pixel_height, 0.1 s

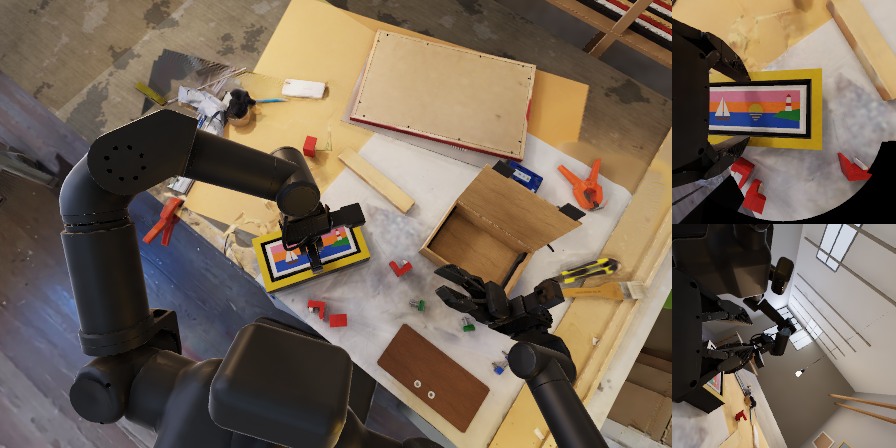R 224 732 107, -86 -40 31, 13 42 90, 42. L -58 904 207, -2 100 0, 32 0 -95, 100. Camera 957, 1 96 29, 100 -1 0

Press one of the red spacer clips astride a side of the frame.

R442278225500500500520 L310247064500500500501
